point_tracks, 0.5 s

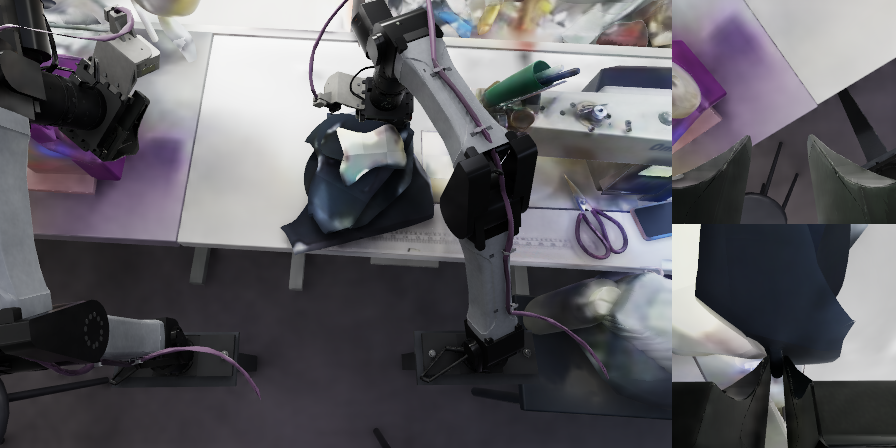R 119 -200 807, -3 22 97, 4 -97 22, 9. L -313 -128 608, 19 -12 97, 77 63 -8, 41. Camera 818, 0 -33 -94
0: (409.5, 88.2, 0.690)
1: (396.9, 128.3, 0.804)
2: (397.0, 114.6, 0.810)
10: (52.4, 127.9, 0.491)
11: (138.0, 149.7, 0.606)
12: (107.6, 124.1, 0.611)

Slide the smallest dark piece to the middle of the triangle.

0: (402.5, 85.9, 0.680)
1: (389.9, 124.3, 0.795)
2: (390.0, 114.8, 0.800)
10: (52.5, 128.0, 0.492)
11: (138.4, 149.9, 0.606)
12: (107.4, 123.9, 0.611)
